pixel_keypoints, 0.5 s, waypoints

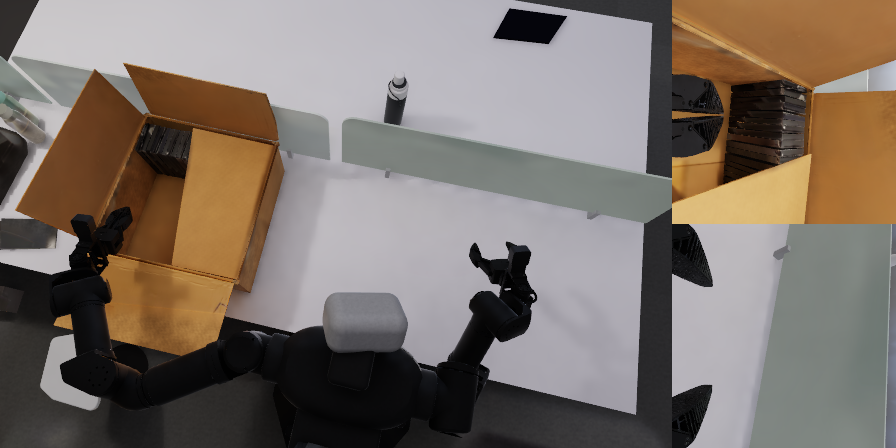R 471 54 1425, -3 -58 81, 100 -3 2, 92. L -633 -42 1409, 12 -65 75, 99 12 -6, 0. Camera 1624, -3 -30 -95

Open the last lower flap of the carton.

L279520517308488518302485518
